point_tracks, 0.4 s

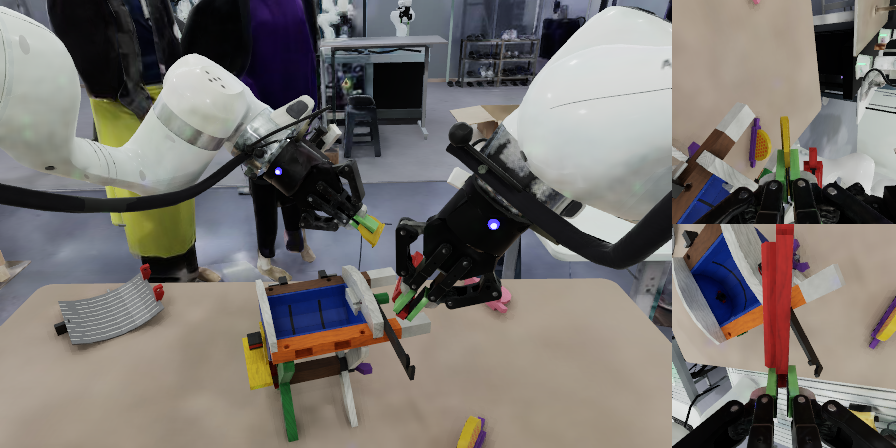R 81 90 560, -49 72 49, 83 56 1, 11. L 46 4 721, 78 62 6, 56 -66 -50, 4. Camera 567, -2 -90 -44
0: (475.6, 228.1, 0.501)
1: (397.0, 296.9, 0.560)
2: (419.7, 312.1, 0.560)
10: (302.4, 174.9, 0.714)
11: (372.6, 221.5, 0.715)
12: (362.7, 232.4, 0.727)

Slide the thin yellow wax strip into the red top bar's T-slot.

0: (476.0, 227.8, 0.500)
1: (401.1, 299.5, 0.559)
2: (415.9, 309.4, 0.559)
10: (327.2, 181.5, 0.713)
11: (400.1, 224.2, 0.710)
12: (392.3, 234.0, 0.721)
